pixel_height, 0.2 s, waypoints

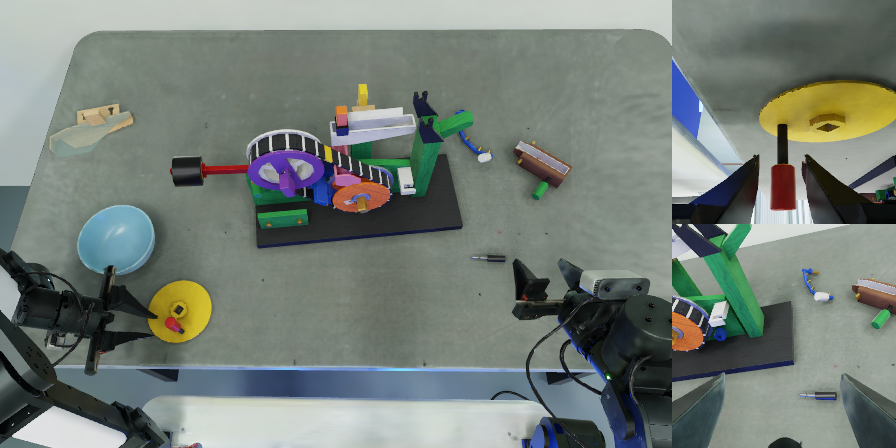R 278 649 239, -22 45 87, 95 28 10, 69. L -317 800 193, 70 71 1, -2 0 100, 27. Camera 851, -1 90 43, 100 1 0

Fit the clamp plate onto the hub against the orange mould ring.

R541266202501499500501 L166328033500500500501
